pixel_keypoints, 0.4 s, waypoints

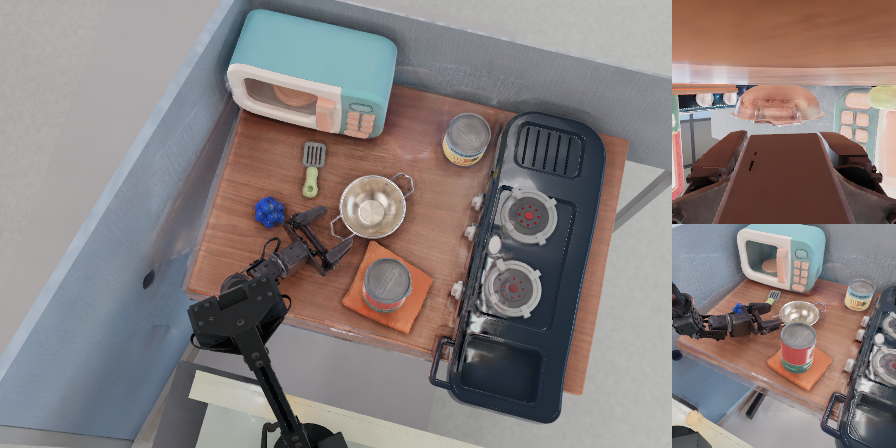R -7 8 1279, 78 -52 36, -61 -76 22, 55. Camera 1281, 0 -26 -96

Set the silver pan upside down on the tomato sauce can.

R434572501517540500485476500
